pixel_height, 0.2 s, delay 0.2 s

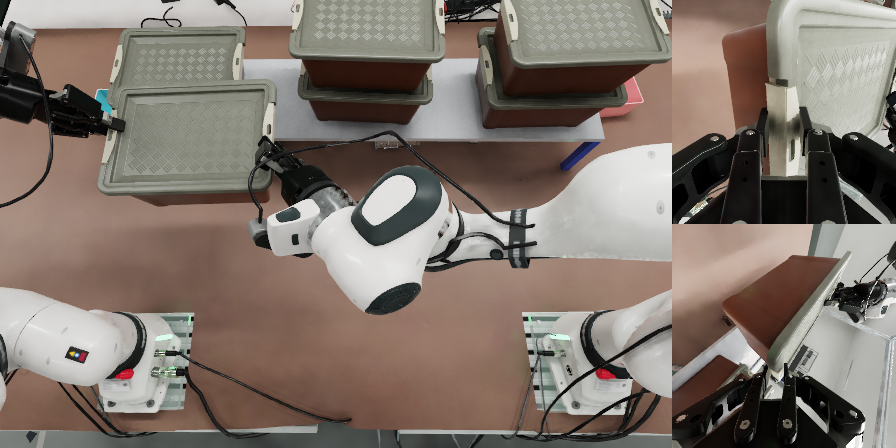R -124 598 344, -52 35 78, -59 -81 -3, 26. L -407 607 390, 73 68 1, 68 -73 0, 27. Camera 1036, -2 95 32, 100 3 0

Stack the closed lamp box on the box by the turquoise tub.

R233139451496501499474 L077117447499502498473
